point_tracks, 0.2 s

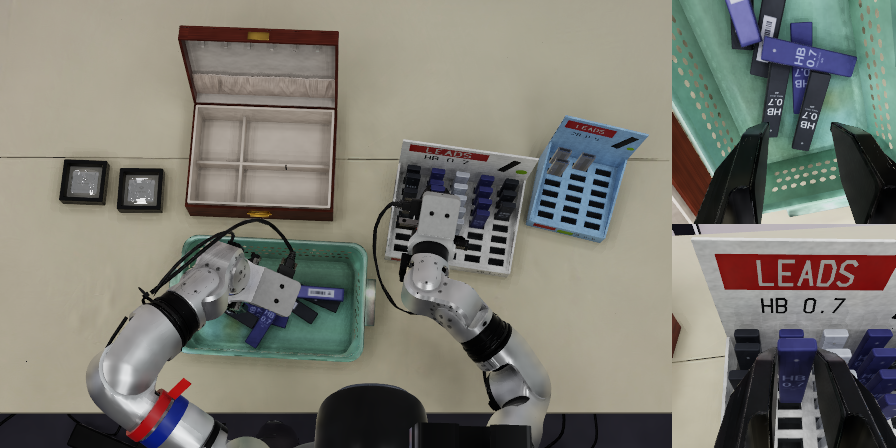R 143 -43 1291, 15 -78 61, 99 15 -5, 19. L -126 98 1279, 11 28 95, -34 91 -23, 34. Camera 1367, 0 -28 -96
0: (429.3, 261.9, 1.218)
1: (423.1, 191.8, 1.292)
2: (450.6, 195.9, 1.290)
10: (227.4, 274.1, 1.164)
11: (239.3, 311.7, 1.272)
12: (253.5, 275.8, 1.285)

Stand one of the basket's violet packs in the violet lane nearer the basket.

0: (429.6, 263.3, 1.234)
1: (427.9, 194.6, 1.308)
2: (446.1, 197.3, 1.306)
10: (225.1, 287.7, 1.194)
11: (221.3, 316.2, 1.305)
12: (240.0, 283.8, 1.317)
